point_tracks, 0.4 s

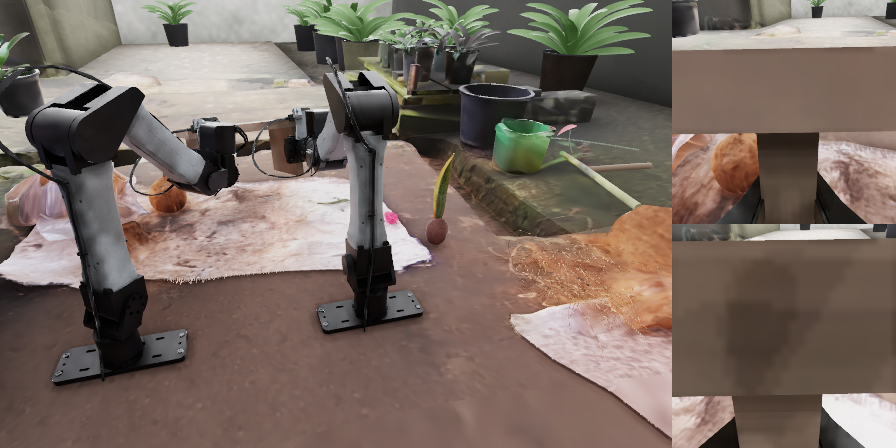R -121 -216 1076, -49 -28 83, 87 -22 44, 20. L -321 -163 953, -50 -33 80, 87 -22 45, 20. Camera 529, 0 -87 -50
0: (311.2, 150.3, 0.977)
1: (285.2, 146.0, 1.067)
2: (298.5, 144.1, 1.085)
10: (216.3, 167.2, 0.857)
11: (212.1, 155.6, 0.962)
12: (195.4, 158.0, 0.944)

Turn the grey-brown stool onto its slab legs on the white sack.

0: (310.6, 160.7, 1.000)
1: (288.7, 143.3, 1.080)
2: (295.4, 142.2, 1.089)
10: (218.2, 184.2, 0.889)
11: (210.5, 164.6, 0.983)
12: (202.4, 166.3, 0.976)
